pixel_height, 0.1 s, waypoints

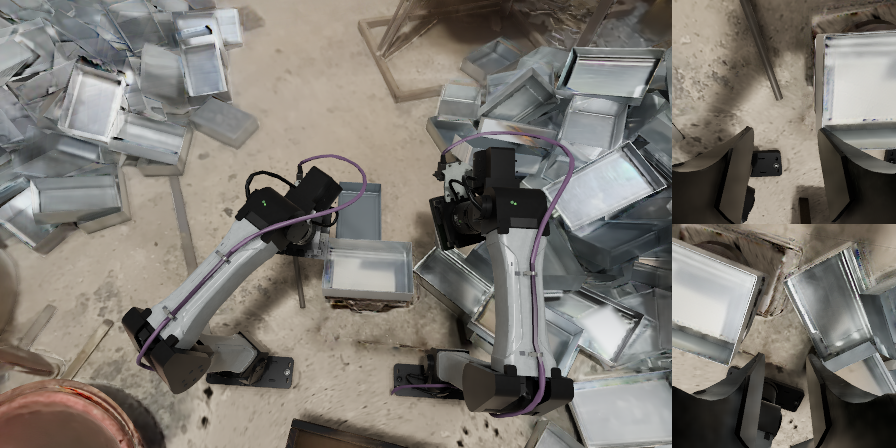R 224 647 363, -17 87 46, 96 3 29, 34. L -69 679 356, 4 89 45, 99 2 -13, 52. Camera 919, 0 85 53, 100 0 0

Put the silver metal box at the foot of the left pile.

R455234276500516498501 L309250237504490498499
